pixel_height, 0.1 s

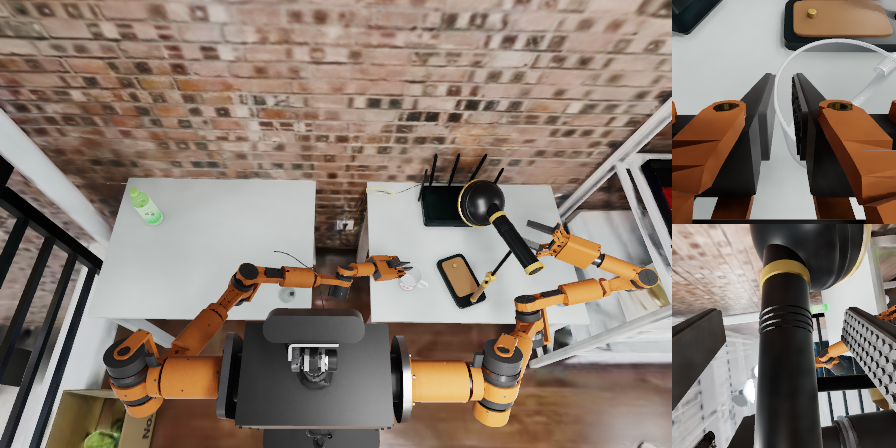R 554 1006 517, -89 8 46, 2 99 -13, 71. L 290 1358 548, 73 62 29, 37 1 -93, 10. Camera 1449, 2 88 47, 100 -2 0

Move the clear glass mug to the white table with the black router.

R522231443500500500501 L407266091500500500490
